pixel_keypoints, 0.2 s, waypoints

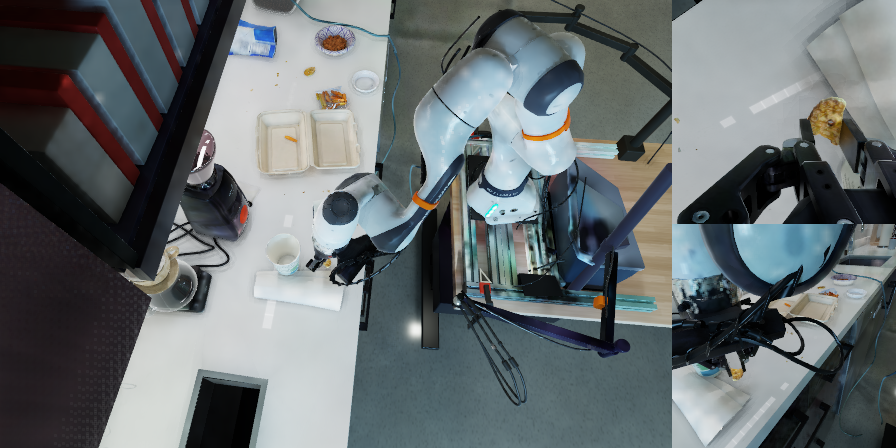R -34 90 1147, -13 35 93, -60 72 -35, 27. Camera 1114, -1 -45 -89

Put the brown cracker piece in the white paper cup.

R493528487493541487484557489
